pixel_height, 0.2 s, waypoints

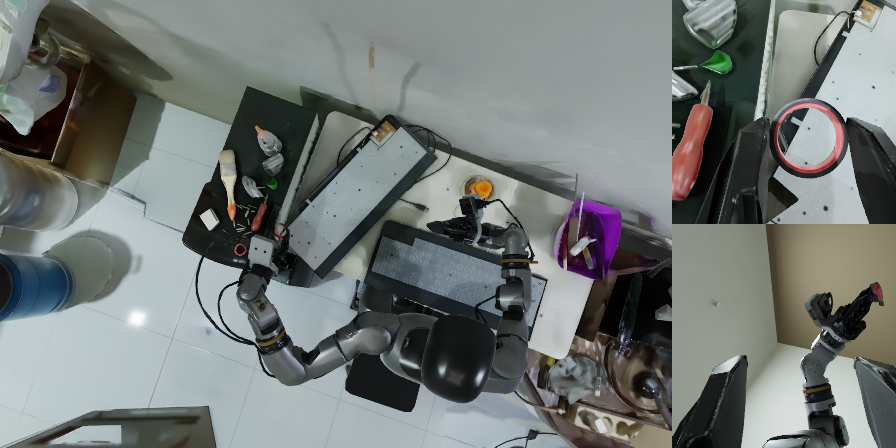R 226 1024 116, -90 -41 12, -41 91 5, 48. L -137 1019 99, 28 48 84, 96 -8 -27, 33. Camera 1243, -1 99 11, 100 1 0

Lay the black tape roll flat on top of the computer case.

R438225219500500500501 L263235222488481501467
